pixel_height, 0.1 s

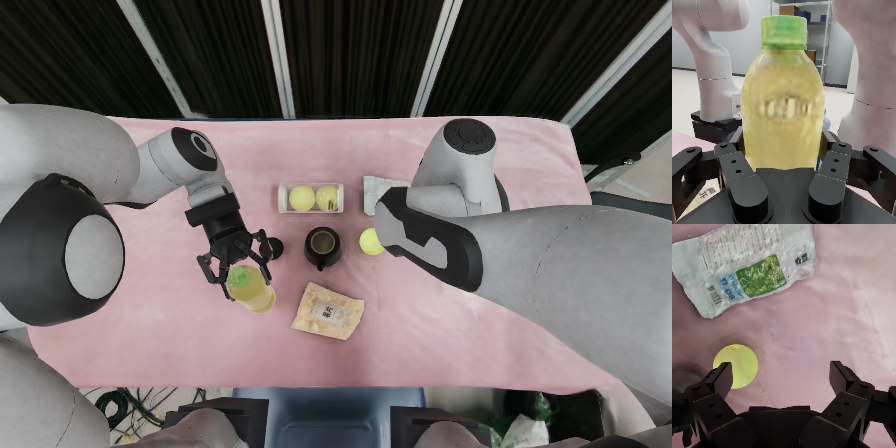R 175 734 301, -1 100 2, 90 2 -44, 85. L -163 685 152, 43 14 -89, -90 0 -43, 60. Camera 873, 0 93 38, 100 0 0

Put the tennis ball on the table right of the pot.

R437225161497497499500 L249286189500500500461
